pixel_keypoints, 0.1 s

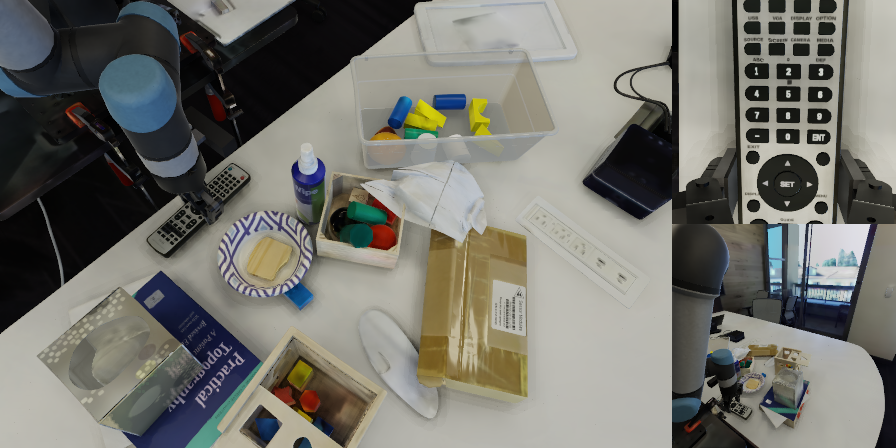R -235 -29 742, -4 43 90, 78 58 -25, 46. Camera 670, 1 -45 -89

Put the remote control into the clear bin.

R344415492359466487369478500
